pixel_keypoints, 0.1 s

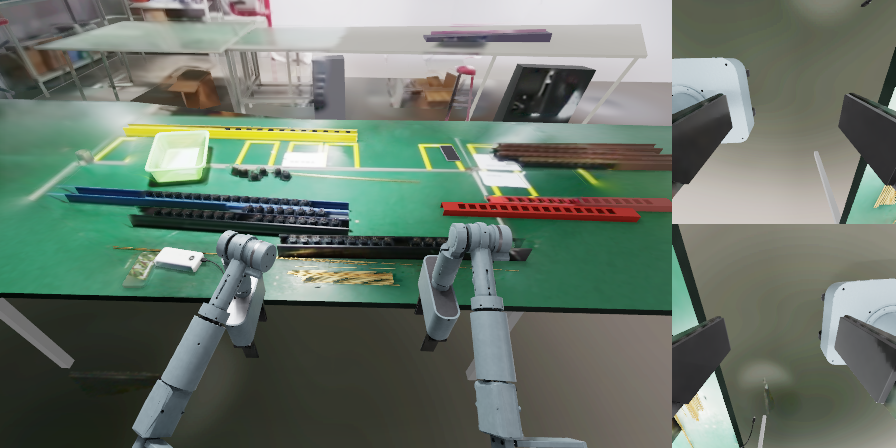R 212 251 768, 0 74 67, -4 67 -74, 88. L -193 268 773, -1 75 66, 4 -66 75, 88. Base. Camera 871, 1 -75 -66

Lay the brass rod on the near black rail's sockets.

R598612500 L412622500426636500416697500 B510500500
